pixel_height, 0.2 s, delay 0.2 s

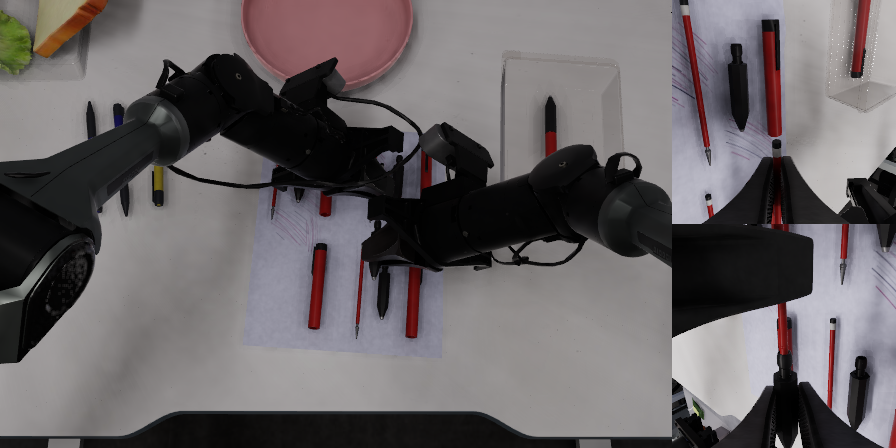R 47 792 292, -70 71 3, 71 70 -6, 12. L 50 794 365, 69 72 -6, 72 -69 -6, 3. Camera 864, 0 93 37, 100 0 0

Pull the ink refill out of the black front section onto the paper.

R374268077498494501488 L371159080505496500497
